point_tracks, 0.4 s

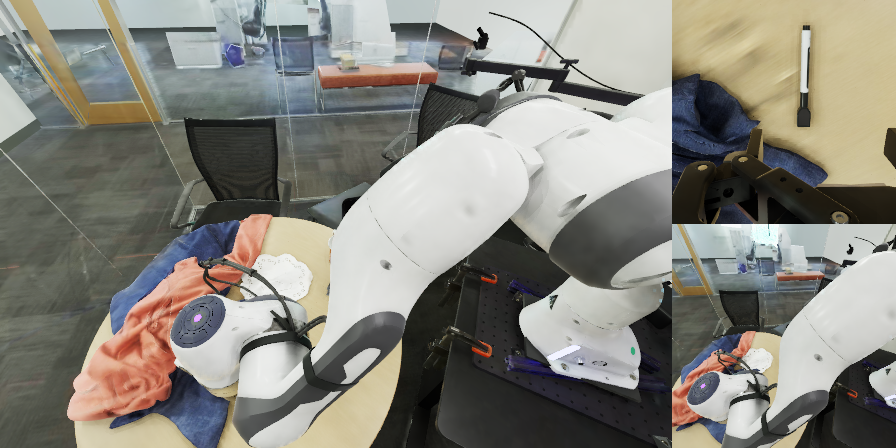R -179 365 577, -2 71 71, 41 65 -64, 88. Camera 805, 1 -71 -71
0: (238.6, 377.6, 0.492)
1: (246.8, 369.8, 0.611)
2: (257.7, 423.2, 0.542)

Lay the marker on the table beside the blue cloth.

0: (242.7, 376.7, 0.495)
1: (250.7, 369.0, 0.614)
2: (262.1, 421.9, 0.545)
